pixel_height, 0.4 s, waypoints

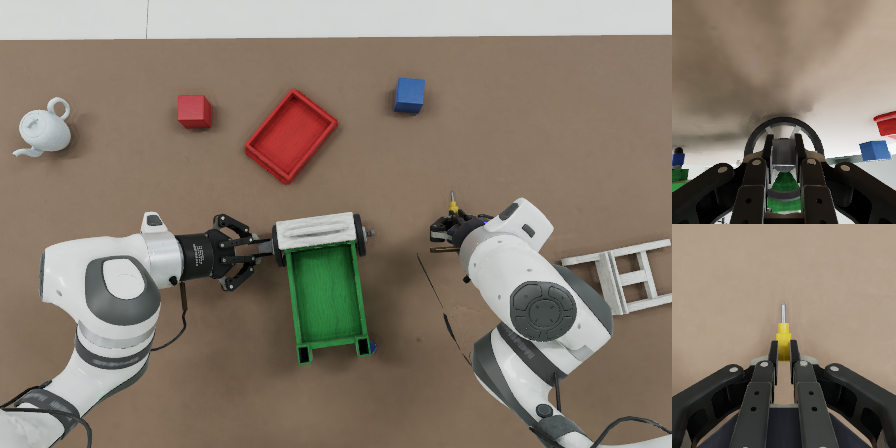R 213 812 106, -3 91 42, 100 1 6, 13. L -135 831 53, 76 64 15, -13 -8 99, 21. Camera 873, 0 99 12, 100 0 0

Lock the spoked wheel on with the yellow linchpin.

R463221071500500499487 L264248042499501501479
